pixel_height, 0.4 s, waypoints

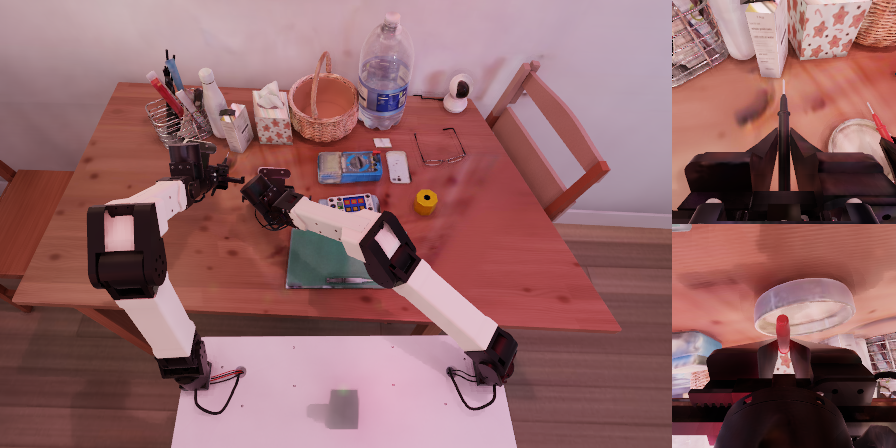R -138 878 626, -9 62 78, -99 -11 -3, 11. L -277 813 637, 12 66 74, 99 0 -16, 11. Camera 923, 2 86 51, 100 -2 0

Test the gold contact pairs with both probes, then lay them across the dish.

R306188079465495514489 L224173109497501499489
